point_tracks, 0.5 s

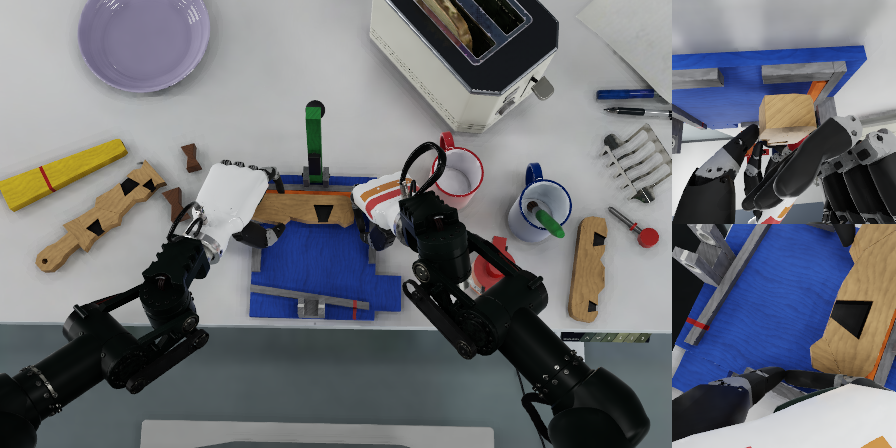R 37 14 1242, -41 46 79, -36 -88 32, 0, tips -48 117 191, -56 143 210, -54 106 159, -75 108 152, -95 111 146. L -78 -22 1243, 75 10 65, 0 -99 15, 41, tips 34 105 189, 38 178 197, 42 129 142, 58 138 132, 77 145 123. Camera 1260, 0 -22 -97
0: (402.4, 192.5, 1.147)
1: (365.1, 240.3, 1.239)
2: (359.8, 227.7, 1.246)
3: (-0.048, 0.117, 0.191)
4: (-0.056, 0.143, 0.210)
5: (-0.054, 0.106, 0.159)
6: (-0.075, 0.108, 0.152)
7: (-0.095, 0.111, 0.146)
10: (207.5, 198.3, 1.165)
11: (280.7, 187.1, 1.247)
12: (280.1, 230.0, 1.239)
13: (0.034, 0.105, 0.189)
14: (0.038, 0.178, 0.197)
15: (0.042, 0.129, 0.142)
16: (0.058, 0.138, 0.132)
17: (0.077, 0.145, 0.123)

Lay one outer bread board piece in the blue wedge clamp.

0: (402.0, 192.5, 1.148)
1: (364.7, 240.5, 1.240)
2: (359.3, 227.9, 1.246)
10: (219.8, 195.4, 1.165)
11: (292.0, 198.6, 1.244)
12: (291.8, 212.7, 1.241)
